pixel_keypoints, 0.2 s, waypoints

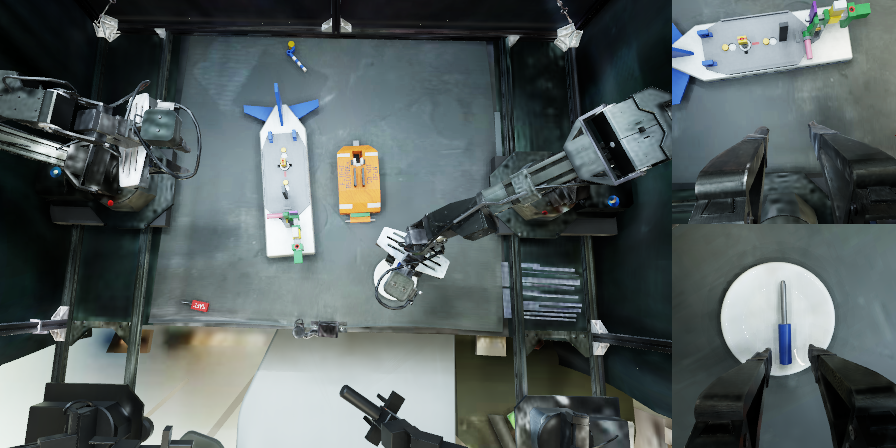R 142 96 921, -17 43 89, -87 -49 7, 28. L -276 -116 738, 49 17 85, -2 98 -18, 31. Camera 963, 0 -18 -98

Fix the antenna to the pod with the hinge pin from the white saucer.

R580536515573573514552556515 L286369500347423501350387499
